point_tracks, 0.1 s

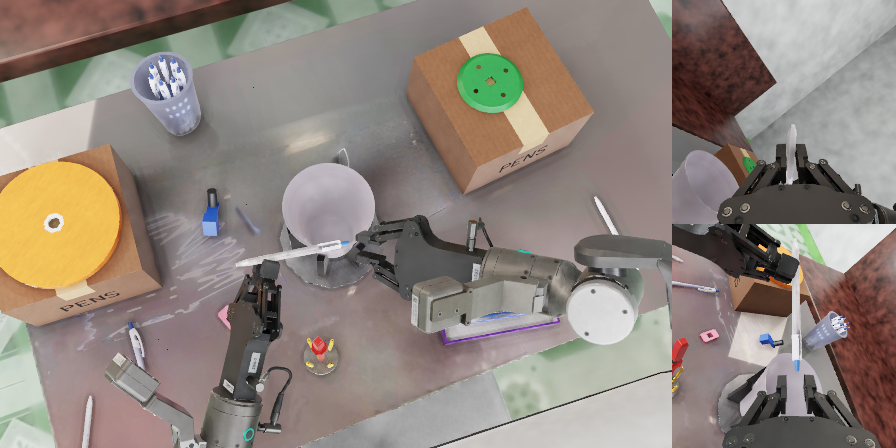R 33 26 815, -87 -18 47, 2 -94 -33, 17. L -73 45 775, 23 -97 -1, 50 13 -86, 9. Camera 1045, 0 -28 -96
0: (468.6, 270.1, 0.759)
1: (365.3, 262.7, 0.821)
2: (366.3, 231.9, 0.809)
10: (240.2, 376.7, 0.776)
11: (272.3, 268.8, 0.762)
12: (260.6, 263.8, 0.787)

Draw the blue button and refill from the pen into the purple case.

0: (460.3, 268.8, 0.763)
1: (358.1, 261.8, 0.825)
2: (359.0, 230.3, 0.812)
10: (240.1, 376.7, 0.776)
11: (270.2, 267.9, 0.766)
12: (262.2, 264.5, 0.783)
